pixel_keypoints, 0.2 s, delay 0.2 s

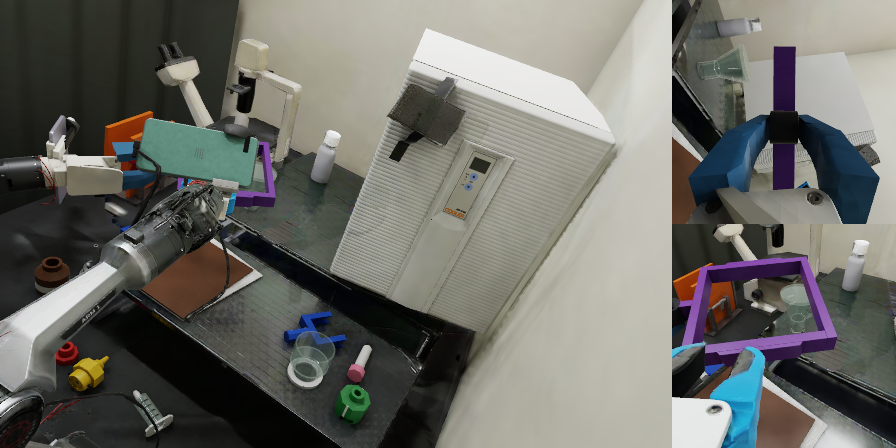R -217 -53 819, -17 -20 96, 95 23 22, 25. L -339 -118 908, 83 -18 53, 26 -71 -65, 24. Camera 786, 29 -81 -51

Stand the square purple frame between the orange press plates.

R372473508364452507393463508 L211395514274374553275388529
